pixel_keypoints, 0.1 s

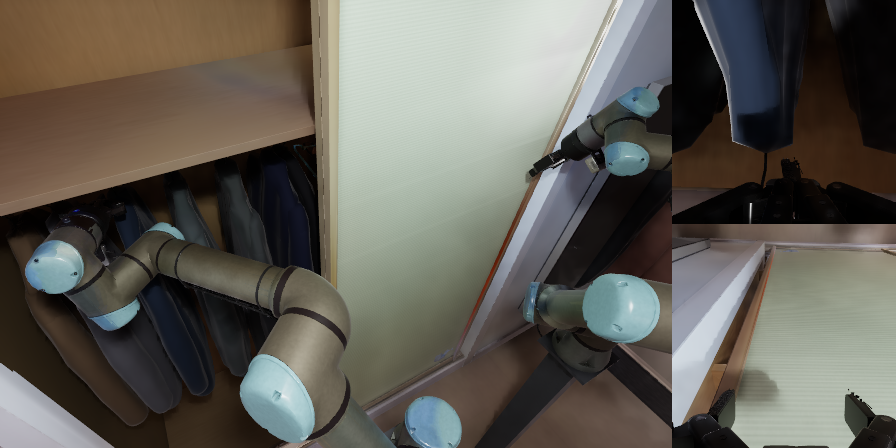R 612 -161 1113, -23 36 91, -88 33 -35, 87. L -541 -54 861, -30 -42 85, -95 22 -23, 0. Camera 2063, 0 -73 -69

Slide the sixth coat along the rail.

R735387500717411501690428499 L251498478262465481268464480
